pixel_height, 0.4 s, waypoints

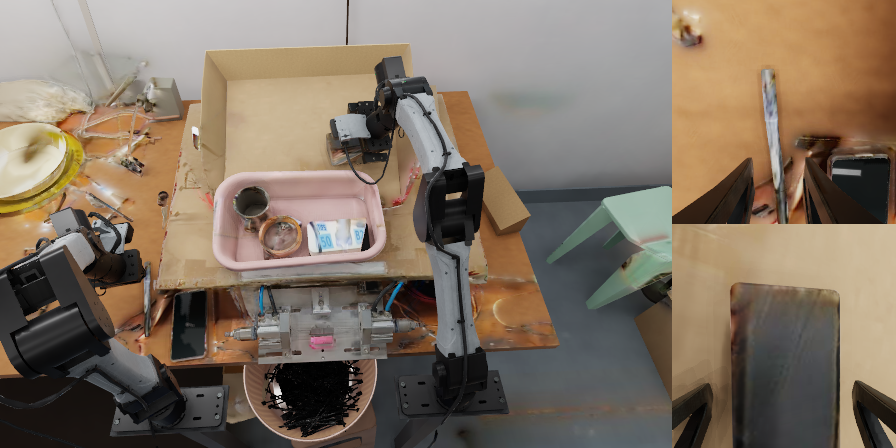R 47 695 723, -46 83 32, -25 -47 85, 96. L -450 821 437, 1 94 35, 98 -7 16, 35. Camera 910, 0 82 57, 100 0 0

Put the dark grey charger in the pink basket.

R356143217500500501501 L133274089500500500501
